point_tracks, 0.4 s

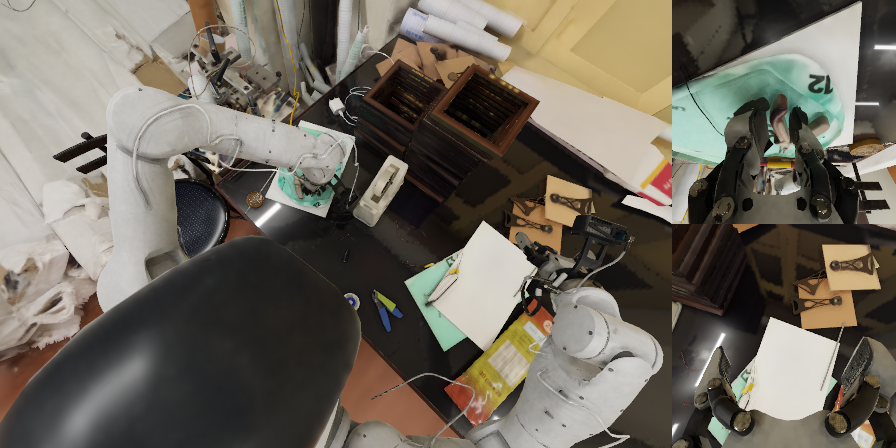R 468 42 587, 28 -55 78, 93 35 -9, 120. L -68 -111 833, -14 17 98, -67 71 -22, 19. Camera 786, 1 -28 -96
0: (568.2, 282.0, 0.493)
1: (514.9, 231.8, 0.593)
2: (578.3, 254.2, 0.580)
10: (317.2, 175.6, 0.716)
11: (310.3, 193.1, 0.829)
12: (318.7, 184.8, 0.837)

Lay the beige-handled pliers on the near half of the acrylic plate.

10: (317.4, 175.4, 0.717)
11: (309.1, 194.3, 0.828)
12: (320.4, 183.2, 0.839)
